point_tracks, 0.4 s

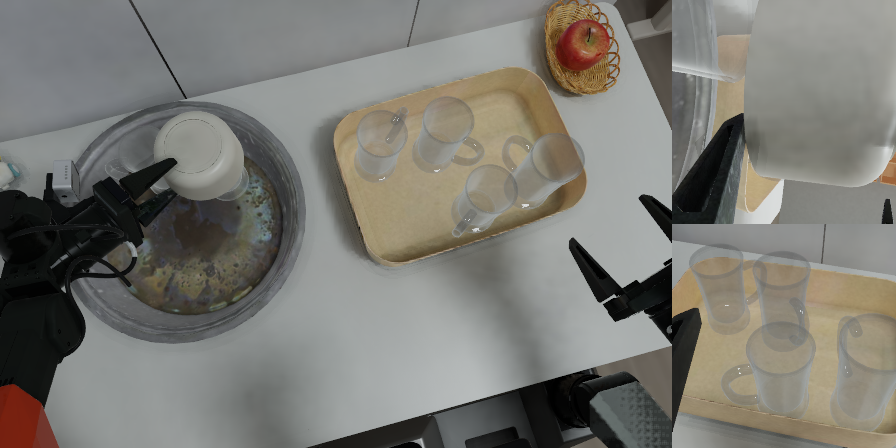R 298 3 570, -49 -80 35, 87 -47 12, 91. L -211 -58 676, 68 -61 41, 18 -40 -90, 61. Camera 839, 0 -25 -97
0: (695.1, 323.2, 0.527)
1: (571.9, 251.2, 0.563)
2: (655.5, 202.0, 0.576)
10: (88.6, 237.2, 0.627)
11: (167.1, 162.5, 0.639)
12: (173.6, 193.3, 0.713)

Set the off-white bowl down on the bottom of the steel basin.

0: (695.1, 323.2, 0.527)
1: (571.8, 251.2, 0.563)
2: (655.6, 201.9, 0.576)
10: (84.5, 289.2, 0.599)
11: (177.3, 229.7, 0.644)
12: (175.3, 243.1, 0.678)
